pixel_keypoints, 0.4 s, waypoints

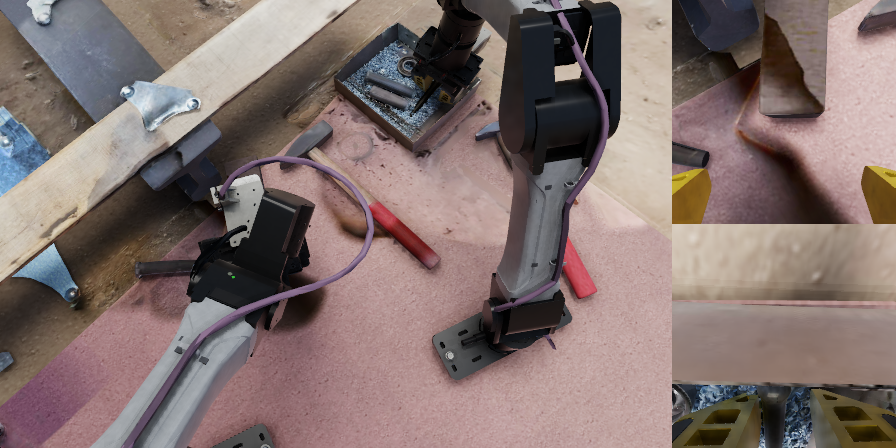R 165 -222 875, -6 36 93, 81 56 -17, 25. L -115 21 735, -20 -25 95, 95 -27 13, 79. Camera 801, 0 -27 -96

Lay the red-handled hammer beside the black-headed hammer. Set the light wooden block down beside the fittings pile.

R639194397593261414637293412 L419533561453481548385506555
